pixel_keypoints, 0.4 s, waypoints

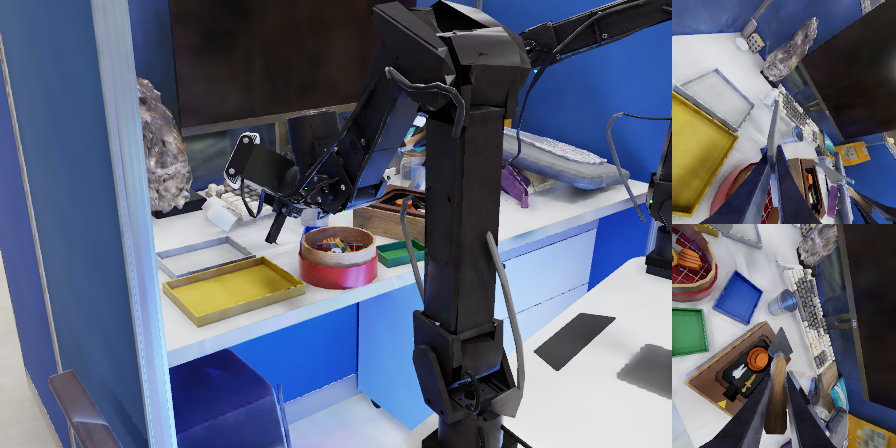R 145 -148 1133, -63 48 61, -22 -87 45, 17. L -89 -56 954, -44 -6 89, 39 -91 14, 6. Camera 450, 0 -93 -36

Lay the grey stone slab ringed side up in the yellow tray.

R593303515551372522544359509 L437452469406467470407487471
